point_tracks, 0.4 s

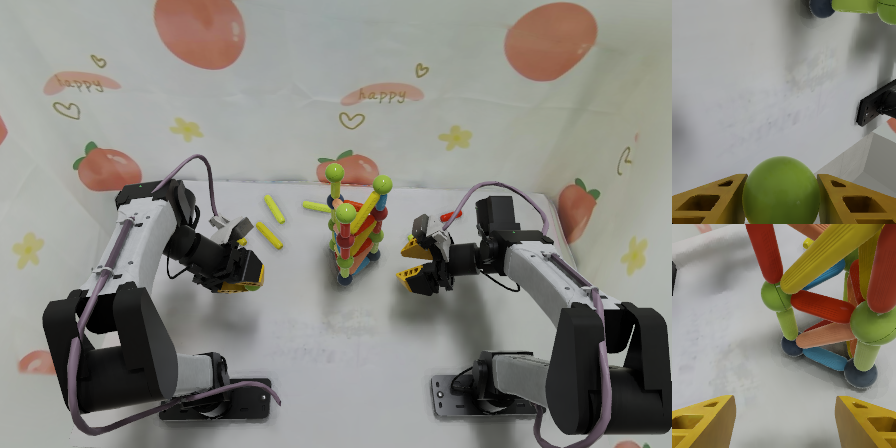R 131 77 778, -87 12 47, 25 -71 66, 51. L -152 105 738, 63 50 59, 77 -31 -56, 32. Camera 829, -1 -52 -85
0: (470.0, 259.1, 0.722)
1: (402.3, 279.3, 0.755)
2: (407.7, 250.3, 0.801)
10: (195.8, 251.6, 0.668)
11: (261.1, 278.8, 0.724)
12: (242.1, 285.6, 0.753)

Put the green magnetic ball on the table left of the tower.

0: (485.1, 236.1, 0.741)
1: (421.1, 258.9, 0.787)
2: (425.2, 233.4, 0.827)
10: (186.7, 247.1, 0.680)
11: (244.2, 277.5, 0.752)
12: (224.6, 282.4, 0.772)
